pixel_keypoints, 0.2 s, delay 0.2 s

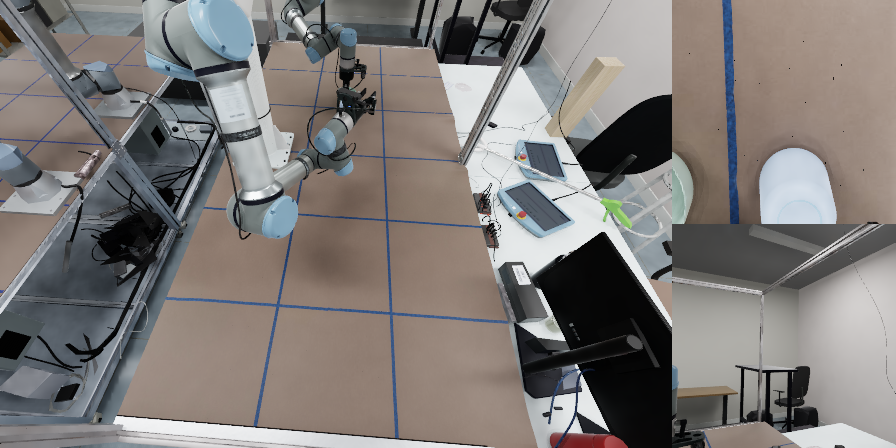R 126 -498 1086, 54 -74 41, 84 45 -31, 39. L 52 -686 1561, -1 57 82, -8 82 -57, 88. Camera 998, 1 -57 -82

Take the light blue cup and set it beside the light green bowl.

R517332500525301502541310499 L510276491509317491510300491
